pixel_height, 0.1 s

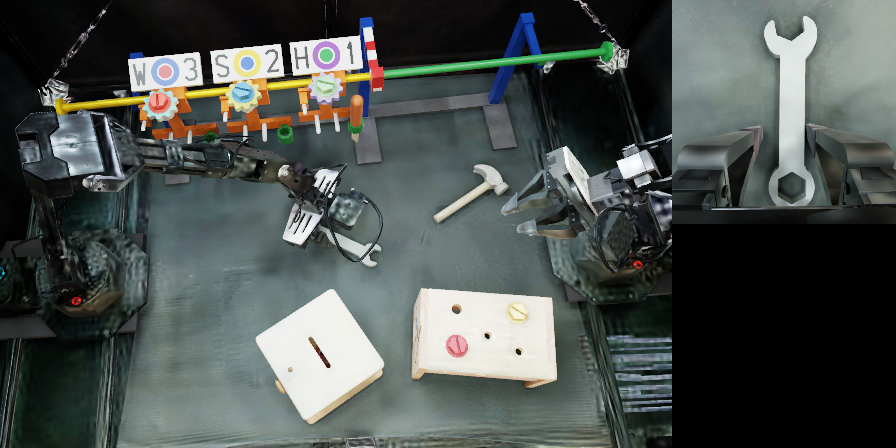R 245 743 304, -77 63 -13, 62 68 -40, 37. L -25 991 380, 40 90 -19, -44 1 -90, 37. Camera 1003, -2 93 37, 100 2 0

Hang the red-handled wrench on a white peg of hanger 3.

R517219260500500500501 L333233011500500500463
